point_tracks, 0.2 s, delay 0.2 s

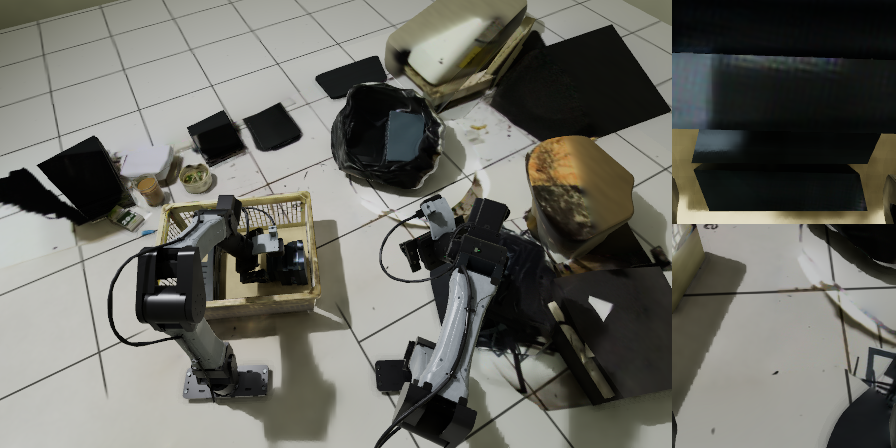R 190 32 816, -31 -15 94, 89 -39 23, 97. L -194 109 1025, 44 46 78, 14 82 -56, 97. Camera 972, -2 -55 -84
0: (456.2, 250.0, 0.704)
1: (399.8, 249.4, 0.802)
2: (444.4, 227.8, 0.830)
10: (237.7, 245.6, 0.931)
11: (266.4, 282.8, 0.992)
12: (264.9, 245.5, 1.057)

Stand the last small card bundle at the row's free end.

0: (456.2, 249.9, 0.704)
1: (399.7, 249.4, 0.802)
2: (444.4, 227.7, 0.830)
10: (227.4, 210.3, 0.831)
11: (260.5, 251.8, 0.900)
12: (259.1, 210.4, 0.957)
